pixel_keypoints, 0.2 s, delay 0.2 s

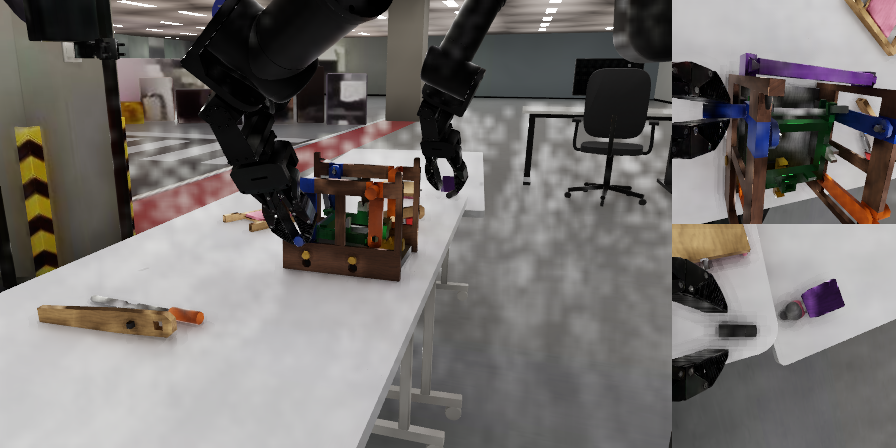R 286 -98 1413, 27 72 64, 85 14 -51, 39. L -57 14 871, 33 71 63, 93 -12 -35, 16. Camera 318, 0 -96 -27

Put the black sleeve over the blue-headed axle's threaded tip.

R607397512610452504617453519 L433426500469512503458514497
